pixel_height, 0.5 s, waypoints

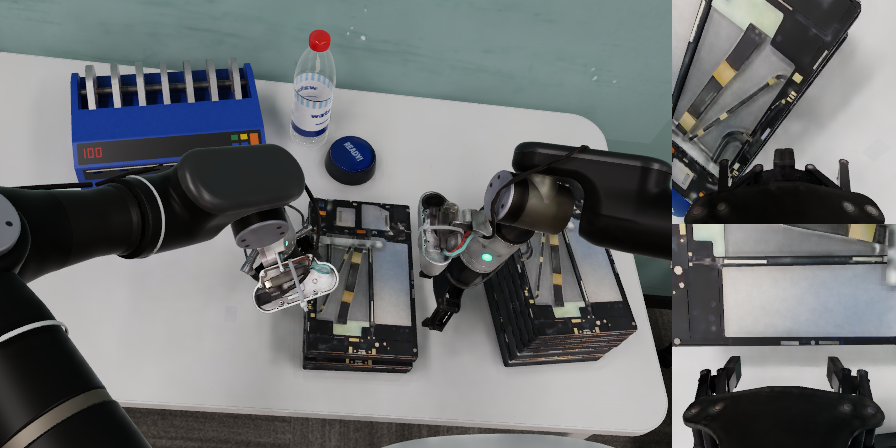R 248 853 423, -21 98 0, 2 1 100, 70. L 54 855 448, 24 96 17, -79 29 -53, 0. Camera 932, 11 84 53, 99 -13 0

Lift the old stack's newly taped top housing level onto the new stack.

R429298077500500500500 L293276074499500500500
